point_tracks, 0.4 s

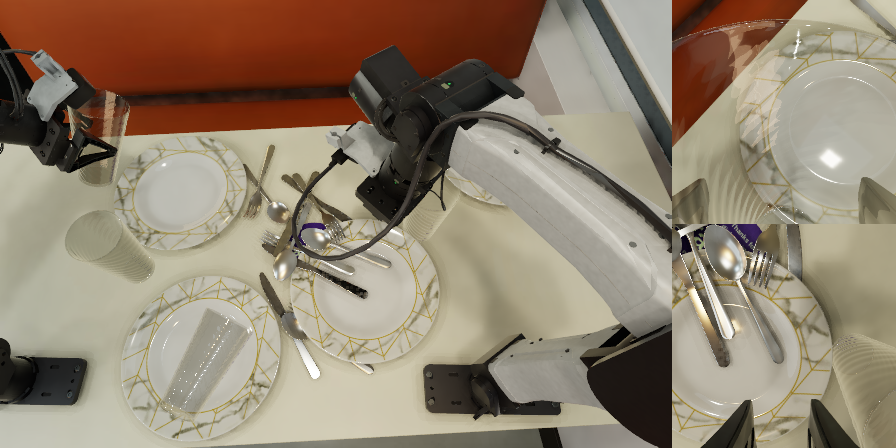R 68 -26 575, -13 32 94, 66 -68 32, 28. L -390 -142 654, 44 -5 90, 69 66 -30, 74. Camera 688, -2 -44 -90
0: (409.8, 168.1, 0.463)
1: (373.5, 217.0, 0.568)
2: (394.3, 194.5, 0.583)
10: (8.8, 122.8, 0.546)
11: (110.2, 153.9, 0.640)
12: (80.6, 119.0, 0.668)

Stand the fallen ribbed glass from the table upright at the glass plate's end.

0: (374.6, 188.8, 0.515)
1: (353.3, 237.2, 0.616)
2: (366.9, 212.6, 0.634)
10: (-18.4, 141.8, 0.570)
11: (84.3, 151.9, 0.657)
12: (60.8, 127.5, 0.681)
